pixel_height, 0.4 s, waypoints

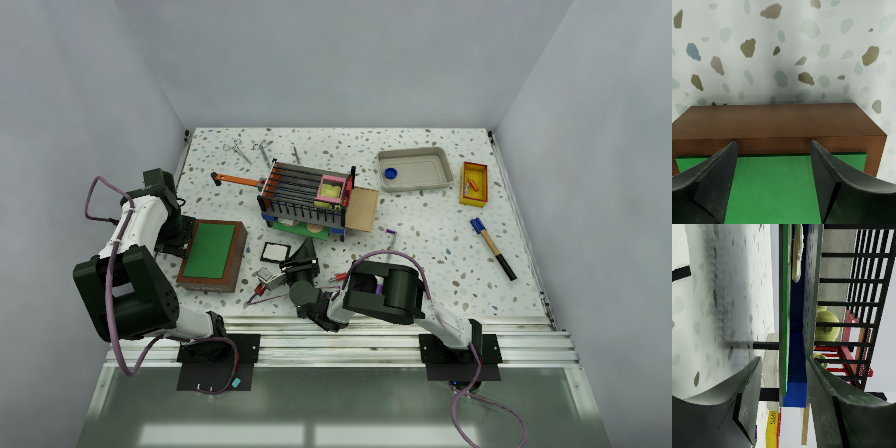R -76 791 379, -23 5 97, -2 -100 5, 35. L -411 771 364, -38 93 3, 7 -1 100, 57. Camera 860, 0 87 49, 100 0 0

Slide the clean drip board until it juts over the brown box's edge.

R308244071500499503501 L185247085499500500499
